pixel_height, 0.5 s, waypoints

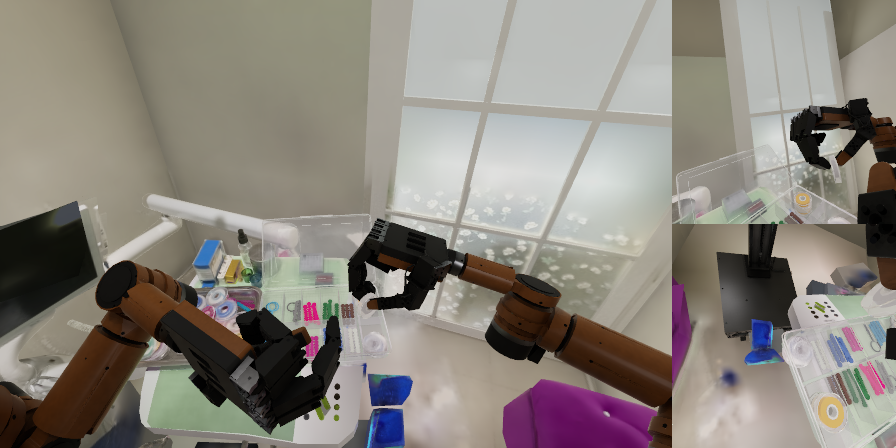R 46 472 423, -42 83 -37, 61 -4 -79, 13, tips -95 -82 141, -85 -99 140, -55 -106 136, -37 -90 43, -19 -109 35. L -33 398 287, 65 16 74, 68 -57 -47, 44, tips -96 76 147, -100 120 150, -75 138 149, -37 91 42, -18 109 36. Base. Camera 689, -1 57 82, 100 1 0

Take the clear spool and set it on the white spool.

R365300194564504489499t500500500i500500500r500500500l500500500 L317337290500500500499t500501499r500500500l500500500 B500500500
